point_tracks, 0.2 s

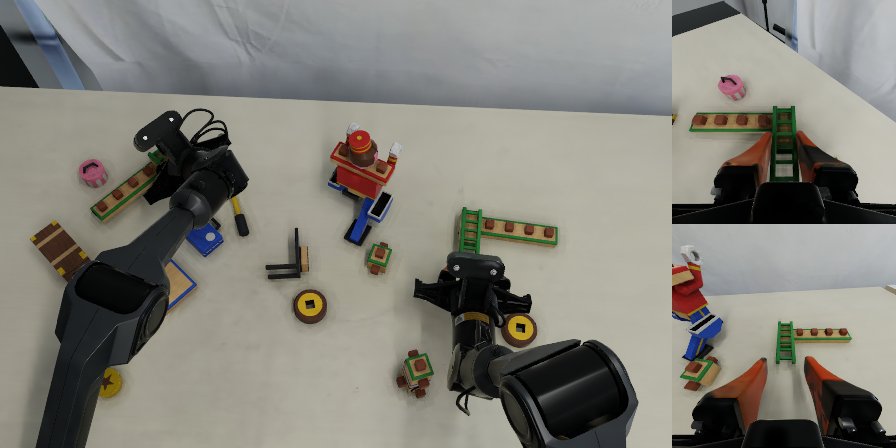R 203 65 1007, 14 -54 83, 99 13 -8, 50. L -272 -97 1112, -50 -12 86, 71 -62 33, 31. Camera 989, 0 -46 -89
0: (473.2, 318.9, 0.907)
1: (447.1, 263.8, 1.010)
2: (493.6, 270.2, 1.004)
10: (196.6, 169.2, 1.009)
11: (185.5, 156.9, 1.120)
12: (161.3, 175.0, 1.103)

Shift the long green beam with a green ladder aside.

0: (473.0, 318.9, 0.907)
1: (447.3, 263.9, 1.009)
2: (493.3, 270.2, 1.004)
10: (202.2, 167.6, 1.007)
11: (183.9, 159.4, 1.113)
12: (174.3, 166.4, 1.106)
